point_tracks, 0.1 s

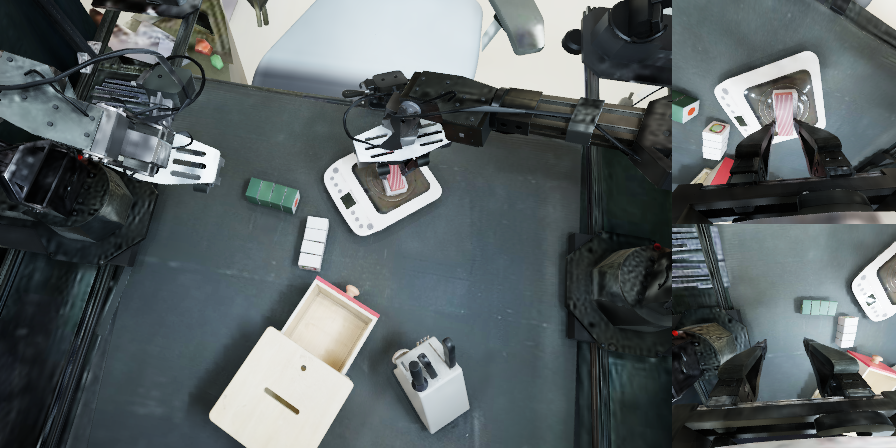R -218 -72 627, 4 5 100, 98 20 -5, 54. L 102 -90 732, 0 29 96, 97 -25 7, 24. Camera 745, 0 -30 -96
0: (152.2, 159.8, 0.507)
1: (166.7, 171.3, 0.629)
2: (214.4, 180.9, 0.625)
10: (404.8, 139.1, 0.618)
11: (406.5, 169.5, 0.734)
12: (382.2, 175.6, 0.731)

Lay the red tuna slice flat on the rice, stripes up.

0: (152.2, 159.7, 0.507)
1: (166.8, 171.4, 0.629)
2: (214.4, 180.9, 0.625)
10: (404.8, 139.1, 0.618)
11: (406.2, 169.5, 0.734)
12: (382.4, 175.5, 0.731)
